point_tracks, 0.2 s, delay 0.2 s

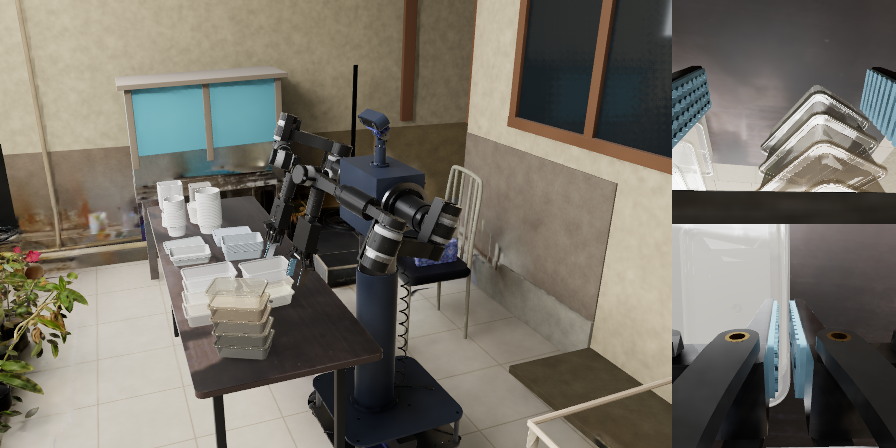R -246 110 2160, -30 94 18, -45 -30 84, 6. L -133 183 1916, -25 95 20, 46 30 -83, 82. Base. Camera 1009, 0 -94 -34
0: (278.1, 223.5, 2.138)
1: (270.0, 255.5, 2.149)
2: (267.5, 253.0, 2.171)
10: (304.0, 245.8, 1.891)
11: (301.5, 286.7, 1.873)
12: (288.8, 274.7, 1.958)
base: (0.000, 0.000, 0.000)

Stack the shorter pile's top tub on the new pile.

0: (278.3, 226.9, 2.144)
1: (270.0, 258.5, 2.157)
2: (268.0, 256.6, 2.174)
10: (304.0, 245.8, 1.891)
11: (301.7, 286.9, 1.872)
12: (288.6, 274.6, 1.959)
